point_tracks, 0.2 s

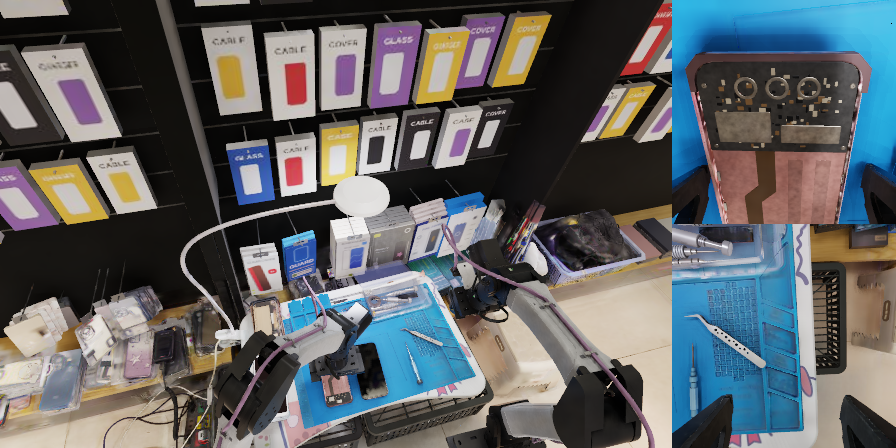R 316 203 944, -8 40 91, 98 -15 15, 54. L -2 385 986, -2 68 74, 98 -13 15, 79. Camera 1000, 0 -68 -74
0: (484.8, 294.7, 0.834)
1: (449.8, 308.7, 0.938)
2: (477.8, 303.3, 0.949)
10: (336.3, 353.2, 0.898)
11: (353.9, 369.5, 0.994)
12: (316.3, 376.9, 0.979)

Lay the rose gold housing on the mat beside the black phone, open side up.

0: (484.8, 294.7, 0.834)
1: (449.9, 308.7, 0.938)
2: (477.7, 303.3, 0.949)
10: (335.8, 351.5, 0.889)
11: (353.6, 368.4, 0.984)
12: (315.3, 375.8, 0.968)
